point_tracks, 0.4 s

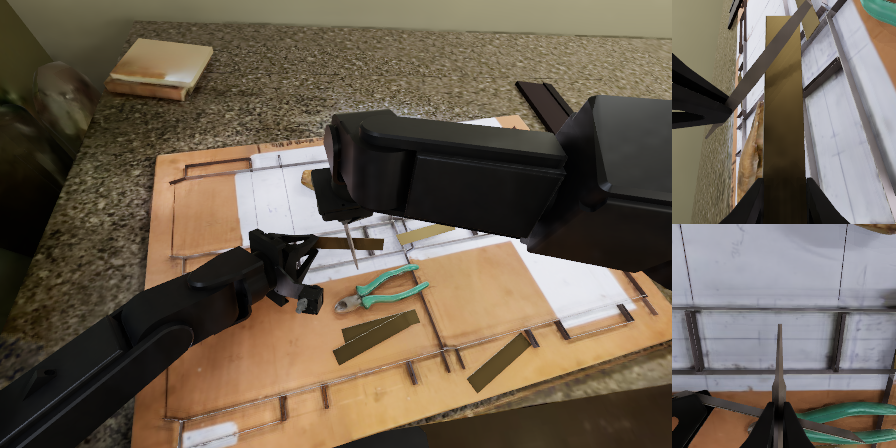R 15 -11 455, -8 46 88, 97 -16 17, 5. L -41 35 465, 65 -33 68, -3 89 46, 22. Camera 506, 8 -51 -86
0: (356.4, 169.8, 0.349)
1: (338.1, 218.6, 0.453)
2: (353.1, 216.2, 0.458)
10: (246.6, 279.9, 0.383)
11: (311.0, 256.6, 0.475)
12: (310.8, 234.2, 0.455)

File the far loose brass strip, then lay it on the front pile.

0: (355.0, 170.5, 0.347)
1: (337.7, 219.4, 0.451)
2: (349.9, 217.4, 0.455)
10: (246.8, 279.9, 0.383)
11: (311.1, 253.2, 0.472)
12: (310.9, 238.0, 0.458)
